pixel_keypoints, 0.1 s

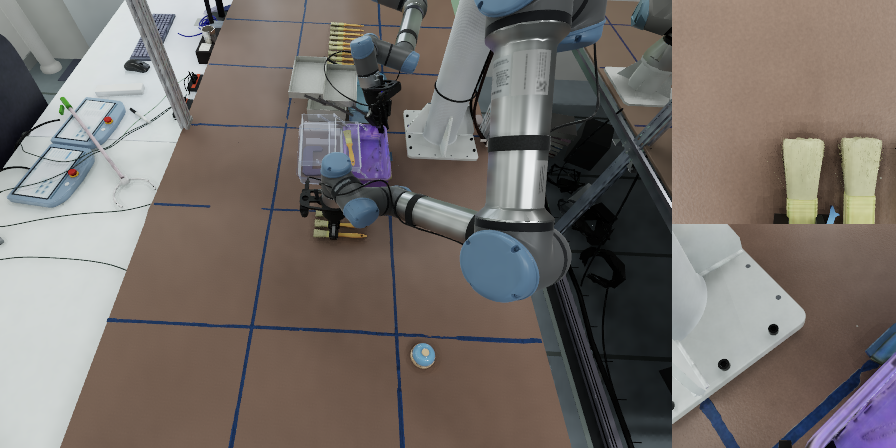R 178 -360 1390, 31 74 60, -66 62 -43, 22. L -7 27 1169, -2 55 83, 4 -83 55, 21. Camera 1009, 2 -56 -83

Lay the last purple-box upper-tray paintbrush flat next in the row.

R539313500548355496546360503 L499481503498504505498524500
